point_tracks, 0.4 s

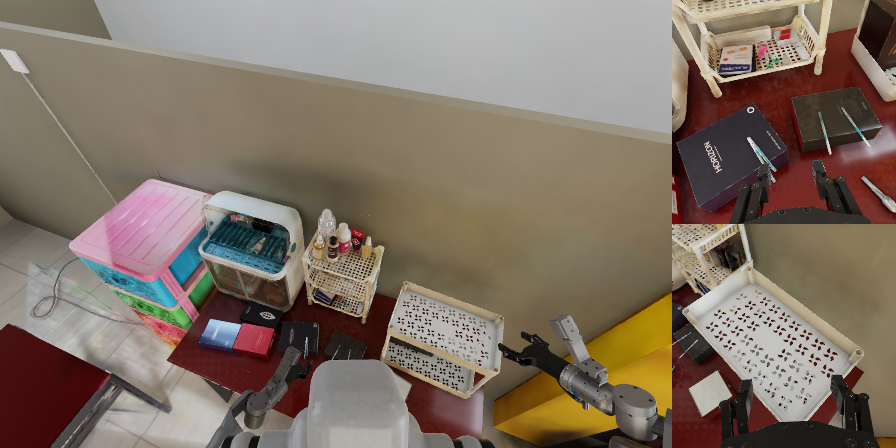R 469 310 803, -33 -16 93, 92 -28 28, 72. L -112 476 1076, 45 -19 87, 85 39 -35, 41. Camera 1273, 1 -68 -73
0: (560.0, 369.0, 0.691)
1: (500.4, 348.7, 0.790)
2: (526.9, 335.0, 0.816)
10: (284.0, 380.3, 0.972)
11: (311.5, 363.4, 1.066)
12: (297.4, 353.9, 1.087)

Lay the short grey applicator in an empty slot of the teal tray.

10: (295.5, 398.1, 0.960)
11: (322.5, 380.5, 1.054)
12: (307.8, 370.2, 1.077)
